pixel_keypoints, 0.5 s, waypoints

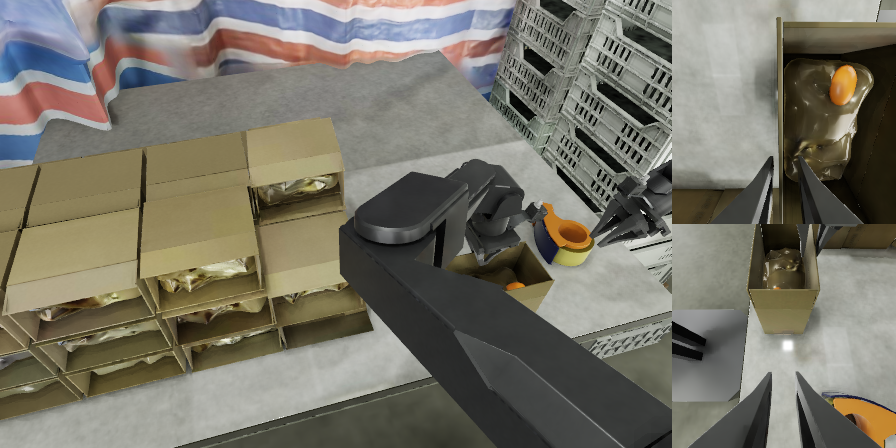R 489 26 815, -68 62 38, -26 -70 67, 20. L 274 61 835, 8 68 73, 26 69 -67, 20. Camera 800, -1 -69 -73

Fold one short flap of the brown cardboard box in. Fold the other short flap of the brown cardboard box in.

R811466502756538505744518500 L620480424634555432623527438
